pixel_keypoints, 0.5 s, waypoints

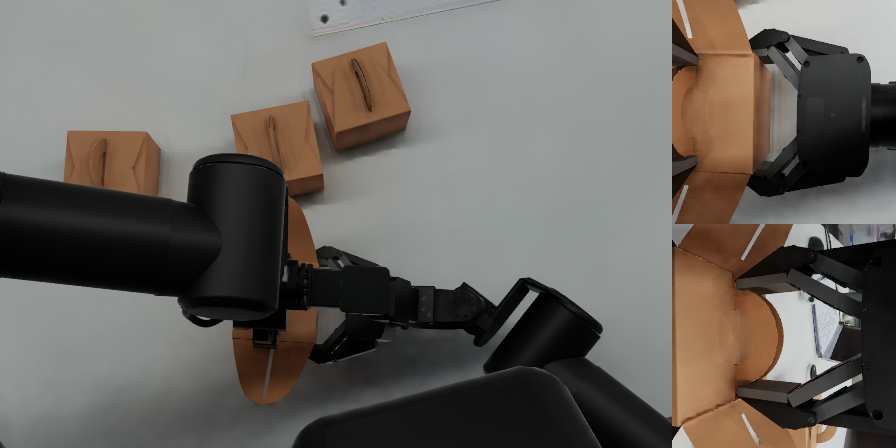R -50 96 1005, -95 0 32, 6 -98 17, 93. L -75 86 954, 0 17 98, -4 98 -17, 67. Camera 1050, 0 -17 -98

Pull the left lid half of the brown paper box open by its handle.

R554623500455686500462552500 L400589457410661463415550463
